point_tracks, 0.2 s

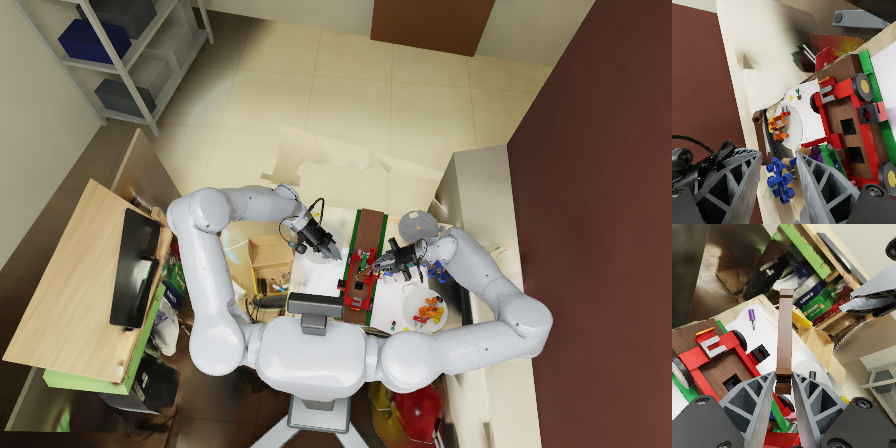R 126 133 1238, -83 29 49, -41 -90 -17, 12. L 8 102 1218, 69 68 27, -47 13 87, 27. Camera 1355, 2 -48 -88
0: (410.5, 256.7, 1.180)
1: (377.8, 270.3, 1.241)
2: (373.9, 261.5, 1.235)
10: (311.7, 230.8, 1.186)
11: (335.1, 257.0, 1.239)
12: (342.3, 256.2, 1.198)

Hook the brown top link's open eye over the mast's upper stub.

0: (410.5, 256.2, 1.179)
1: (377.0, 268.1, 1.239)
2: (374.6, 262.6, 1.236)
10: (317.4, 230.5, 1.184)
11: (339.6, 257.4, 1.237)
12: (347.0, 256.9, 1.197)
